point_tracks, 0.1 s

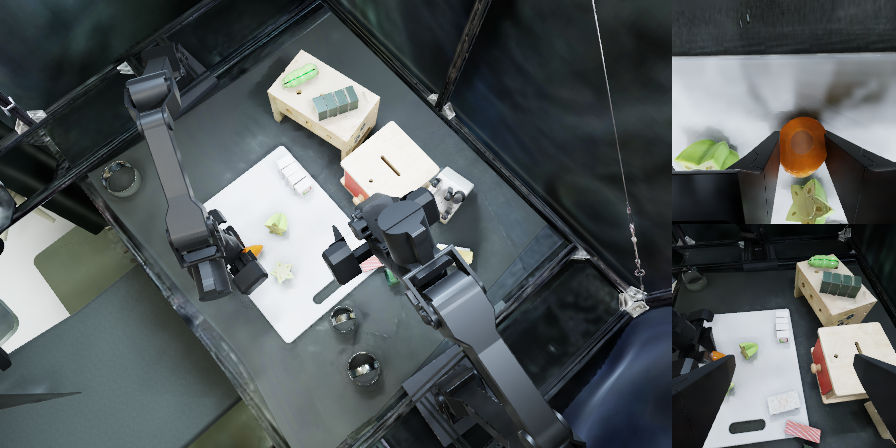R 39 -13 792, -43 -45 78, 83 -54 14, 86. L -189 68 1052, 29 20 94, -62 -71 34, 25. Camera 1061, 0 -27 -96
0: (400.2, 252.6, 0.698)
1: (333.1, 233.9, 0.785)
2: (387.2, 198.2, 0.800)
10: (218.2, 246.9, 0.940)
11: (241.2, 248.1, 1.060)
12: (253.0, 263.6, 1.044)

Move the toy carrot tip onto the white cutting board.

0: (400.2, 252.7, 0.698)
1: (333.1, 233.9, 0.785)
2: (387.2, 198.2, 0.800)
10: (218.6, 247.3, 0.943)
11: (238.4, 245.0, 1.067)
12: (256.2, 268.3, 1.043)
